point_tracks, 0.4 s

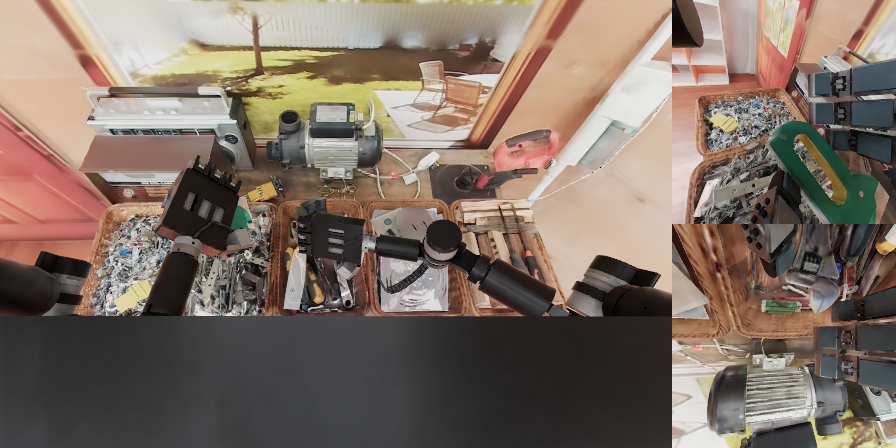R -10 16 871, 24 -36 90, 74 67 7, 48, tips -109 -55 138, -128 -134 134, -86 -133 134, -63 -152 127. L -274 9 661, -61 42 67, -44 -89 16, 34, tips -113 62 134, -118 124 129, -80 125 128, -54 140 121. Base. Head 0 63. Camera 864, 1 -45 -89
0: (319.8, 248.6, 0.762)
1: (323.0, 221.3, 0.868)
2: (341.6, 238.2, 0.873)
3: (-0.109, -0.055, 0.138)
4: (-0.128, -0.134, 0.134)
5: (-0.086, -0.133, 0.134)
6: (-0.063, -0.152, 0.127)
10: (225.8, 201.0, 0.581)
11: (198.9, 216.7, 0.666)
12: (208.5, 239.9, 0.657)
13: (-0.113, 0.062, 0.134)
14: (-0.118, 0.124, 0.129)
15: (-0.080, 0.125, 0.128)
16: (-0.054, 0.140, 0.121)
base: (0.000, 0.000, 0.000)
head: (0.000, 1.100)

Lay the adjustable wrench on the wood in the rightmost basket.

0: (323.7, 255.5, 0.730)
1: (325.8, 217.2, 0.817)
2: (344.2, 234.1, 0.835)
10: (225.8, 200.8, 0.581)
11: (199.0, 216.9, 0.665)
12: (208.4, 239.4, 0.657)
16: (-0.055, 0.141, 0.122)
